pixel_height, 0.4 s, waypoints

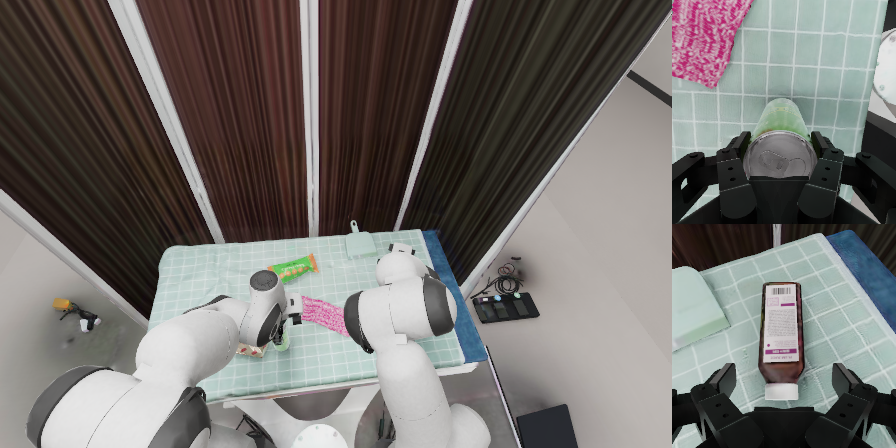R 263 1072 673, 18 81 56, 95 0 -30, 85. L -161 1031 396, 0 100 0, 18 0 -98, 53. Camera 1161, 2 77 64, 100 -2 0

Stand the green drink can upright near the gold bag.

R396266089500500500501 L279331124500500500460
